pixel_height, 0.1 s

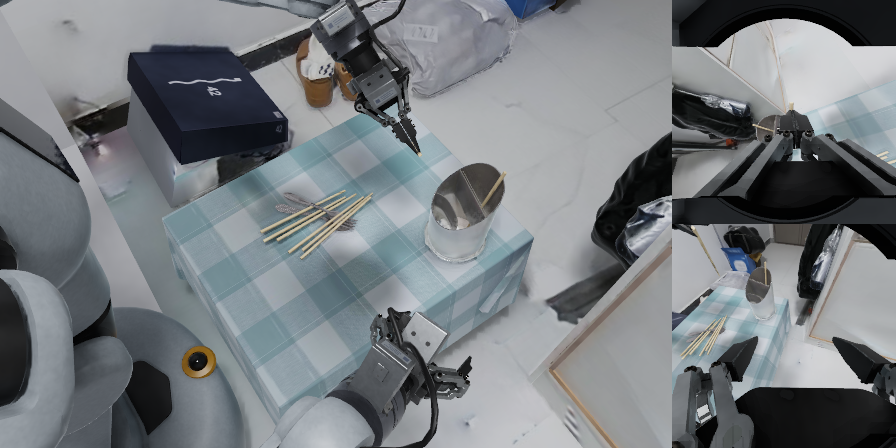R 142 783 291, 52 60 61, 77 -1 -64, 98. L 124 732 570, 54 61 -58, -84 41 -36, 3. Camera 1042, 0 86 51, 100 0 0

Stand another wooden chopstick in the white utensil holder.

L459129347475477496497
